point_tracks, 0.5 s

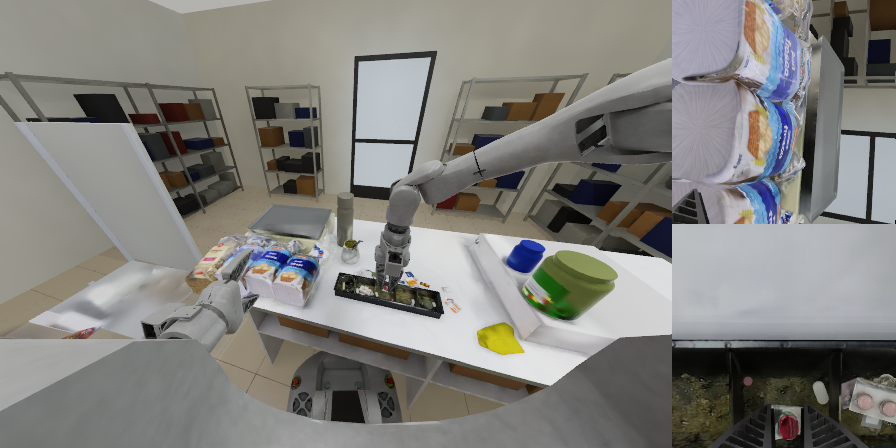R 169 213 641, 0 84 54, -97 -13 22, 16. L -224 134 500, 1 -21 98, -2 -98 -20, 119. Base. Camera 568, -1 -84 -54
0: (390.9, 260.6, 0.576)
1: (391.0, 287.7, 0.637)
2: (380.1, 285.5, 0.645)
10: (225.2, 302.2, 0.382)
11: (248.8, 249.7, 0.485)
12: (254.8, 298.1, 0.514)
base: (0.000, 0.000, 0.000)

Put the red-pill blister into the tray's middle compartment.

0: (390.6, 262.5, 0.581)
1: (392.7, 289.7, 0.640)
2: (377.9, 286.7, 0.651)
base: (0.000, 0.000, -0.001)
